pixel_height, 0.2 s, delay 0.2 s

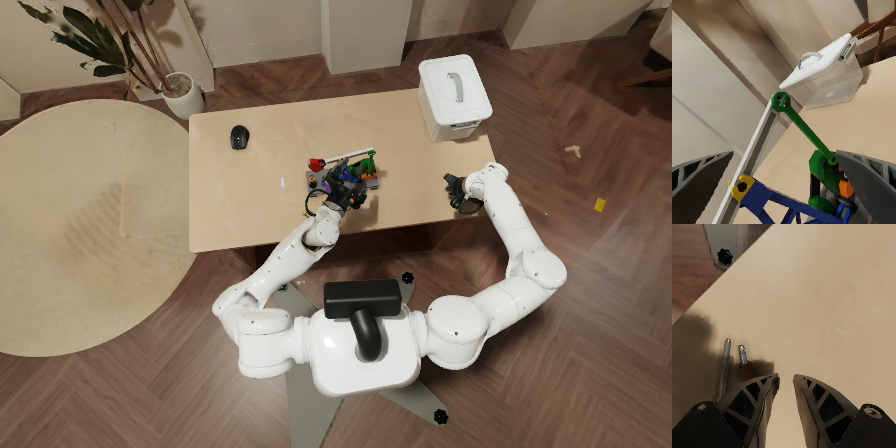R 407 1218 550, -15 94 30, -79 -29 54, 20. L 54 1067 555, 45 19 88, 64 62 -46, 85. Camera 1280, 0 94 33, 100 0 0

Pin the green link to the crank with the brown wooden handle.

R455193059498492485501 L354172213500500500501
